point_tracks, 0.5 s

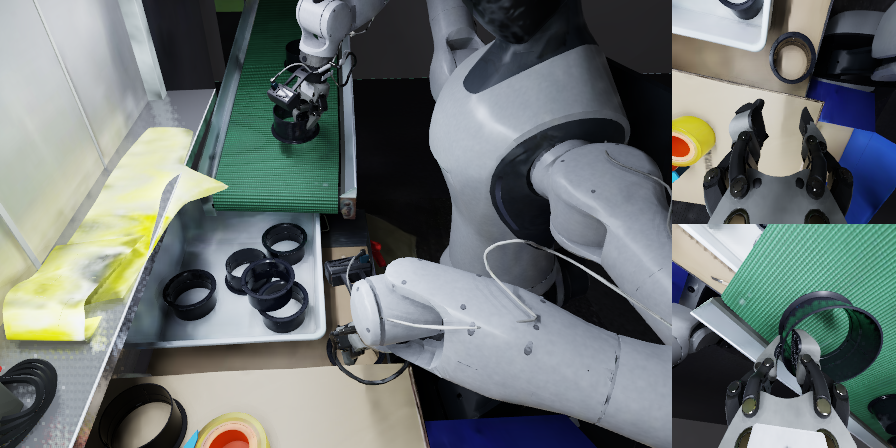R -70 -240 1008, -18 79 59, -72 -52 47, 12. L 46 195 682, -12 42 90, 96 -17 21, 43. Camera 818, 0 -76 -65
0: (314.7, 75.7, 0.937)
1: (311.8, 127.8, 1.001)
2: (302.8, 122.5, 1.016)
10: (379.7, 328.3, 0.574)
11: (382.5, 338.4, 0.688)
12: (345.8, 347.3, 0.675)

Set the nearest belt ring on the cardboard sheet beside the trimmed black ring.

0: (324.2, 87.3, 0.894)
1: (319.6, 140.4, 0.958)
2: (313.0, 137.1, 0.966)
10: (379.7, 328.3, 0.574)
11: (382.8, 338.3, 0.689)
12: (345.5, 347.4, 0.675)
